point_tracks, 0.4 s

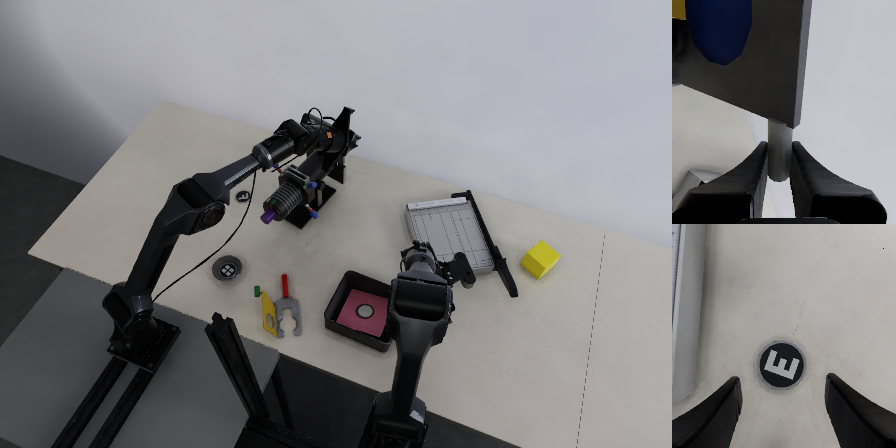R 251 185 1220, 36 47 80, 23 79 -57, 59. L 43 -212 1291, 58 -12 81, 35 -86 -38, 15. Camera 1154, 0 -58 -82
0: (430.5, 282.1, 1.123)
1: (435.4, 286.9, 1.243)
2: (447.0, 316.0, 1.197)
10: (325.0, 139.8, 1.194)
11: (355.6, 133.9, 1.284)
12: (350.7, 146.6, 1.298)

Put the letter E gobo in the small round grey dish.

0: (434.2, 289.6, 1.156)
1: (438.2, 292.8, 1.276)
2: (449.9, 321.5, 1.231)
10: (324.4, 141.6, 1.197)
11: (353.9, 138.3, 1.290)
12: (351.1, 145.6, 1.298)
